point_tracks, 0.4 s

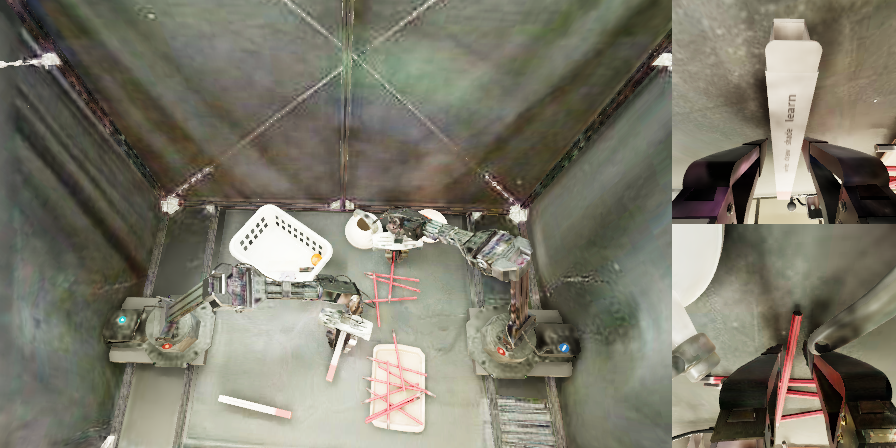R 185 116 1302, 1 60 80, 100 -1 0, 15. L 9 357 1177, -14 80 59, 96 26 -13, 31. Camera 1234, 0 -44 -90
0: (398.0, 238.8, 1.206)
1: (388.2, 260.1, 1.302)
2: (399.1, 260.0, 1.302)
10: (345.4, 319.7, 1.107)
11: (347.4, 349.5, 1.174)
12: (330.8, 344.2, 1.180)

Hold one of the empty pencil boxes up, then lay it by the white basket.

0: (398.0, 239.1, 1.206)
1: (390.5, 260.4, 1.302)
2: (396.8, 260.4, 1.302)
10: (345.4, 319.7, 1.106)
11: (347.3, 349.4, 1.174)
12: (330.9, 344.3, 1.180)
